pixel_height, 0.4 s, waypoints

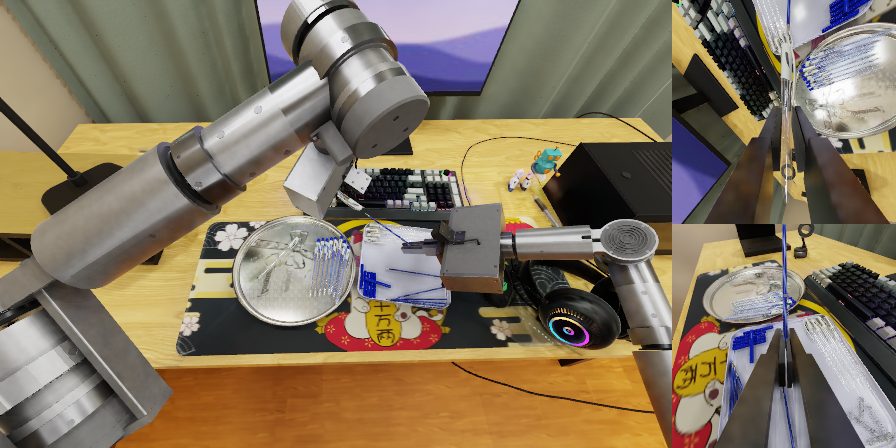R 142 486 293, -80 53 28, 35 3 94, 1. L -1 370 339, 3 93 36, -47 33 -82, 7. Camera 567, 0 81 58, 100 0 0

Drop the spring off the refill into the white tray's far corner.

R422250078495505488499 L344196176499497492493
